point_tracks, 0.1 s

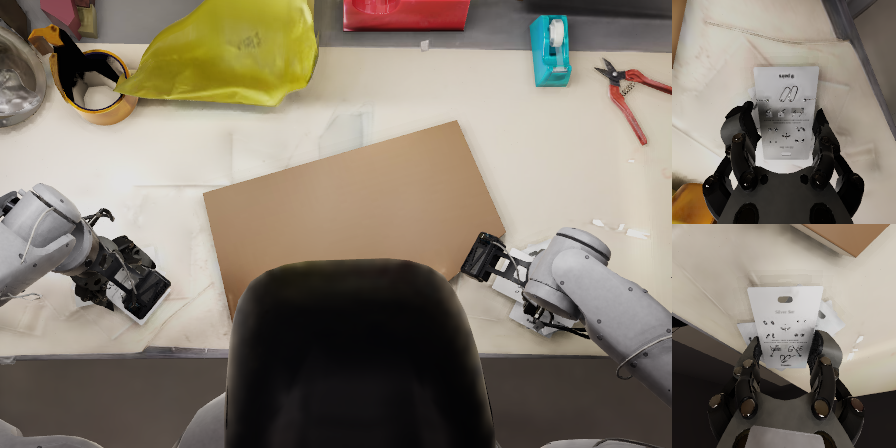R 316 96 1290, 9 14 99, 48 -87 8, 67. L -327 92 1307, 26 35 90, -61 78 -13, 76. Camera 1316, 0 -19 -98
0: (553.6, 280.3, 1.172)
1: (527.7, 310.9, 1.287)
2: (553.4, 261.4, 1.294)
10: (86.1, 258.8, 1.199)
11: (107.2, 307.4, 1.300)
12: (146.5, 258.9, 1.313)

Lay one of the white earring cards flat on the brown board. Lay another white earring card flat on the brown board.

0: (556.3, 279.3, 1.157)
1: (530.8, 308.6, 1.272)
2: (554.9, 262.2, 1.279)
10: (81.9, 256.5, 1.181)
11: (105.0, 304.4, 1.282)
12: (142.1, 258.4, 1.294)
